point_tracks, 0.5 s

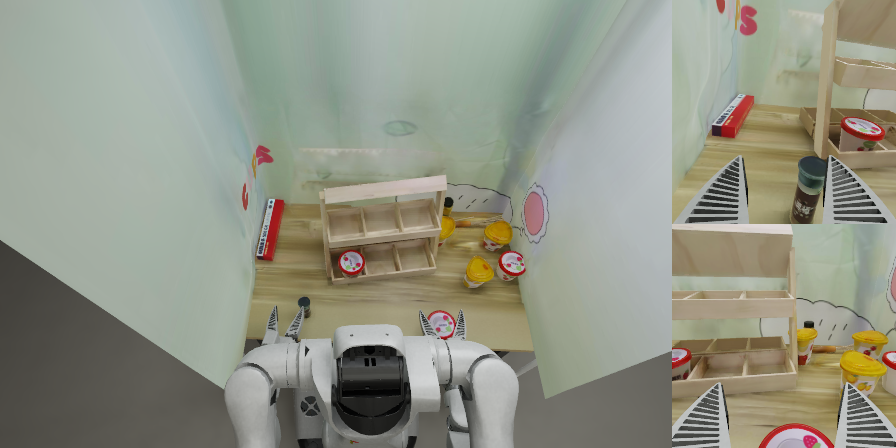R 340 290 1293, 3 -67 74, 100 -1 -4, 119. L -160 293 1351, 13 -64 76, 98 -1 -18, 84. Camera 1434, -3 -53 -85
0: (447.4, 346.4, 1.204)
1: (419.2, 313.2, 1.296)
2: (462.4, 313.4, 1.290)
10: (280.3, 340.9, 1.260)
11: (303.6, 310.9, 1.342)
12: (274.1, 309.9, 1.361)

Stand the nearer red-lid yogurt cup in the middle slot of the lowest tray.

0: (446.3, 386.7, 1.242)
1: (420.8, 349.0, 1.326)
2: (463.2, 351.1, 1.318)
10: (287.2, 358.5, 1.319)
11: (312.9, 331.6, 1.396)
12: (284.5, 324.5, 1.413)
